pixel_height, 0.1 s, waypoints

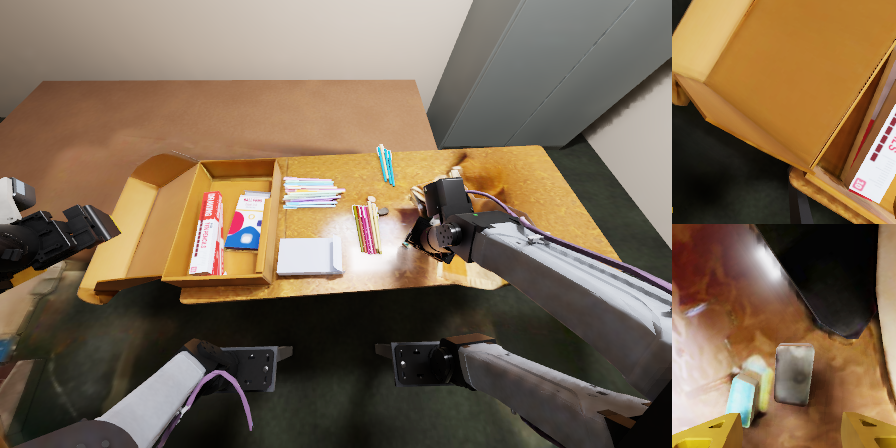R 229 516 218, 13 93 34, 86 7 -51, 39. L -418 335 126, -24 91 33, 81 -1 59, 93. Camera 565, 1 89 46, 100 -1 0

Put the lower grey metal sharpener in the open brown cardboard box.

R423242035501503498499 L072249231499500500500
